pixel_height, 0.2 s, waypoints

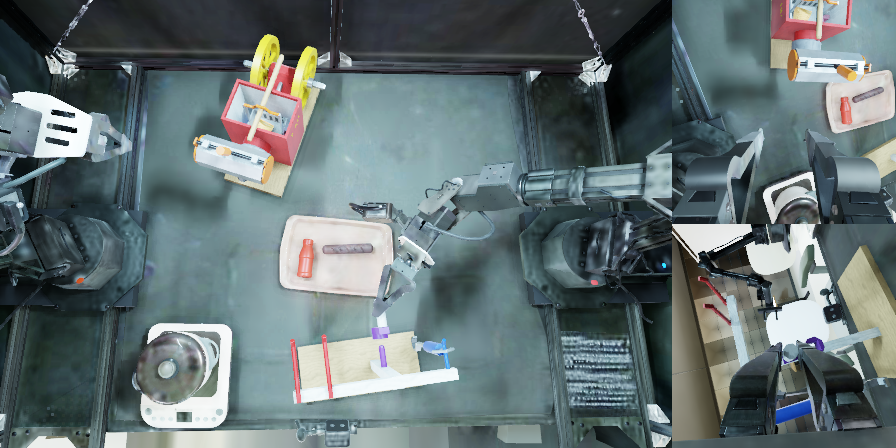R 92 667 17, -61 20 -77, 25 97 6, 13. L -269 514 221, 29 95 12, 93 -25 -26, 33. Camera 850, 4 97 22, 100 -4 0

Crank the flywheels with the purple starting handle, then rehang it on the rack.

R379310180499499499487 L111144336500500500501
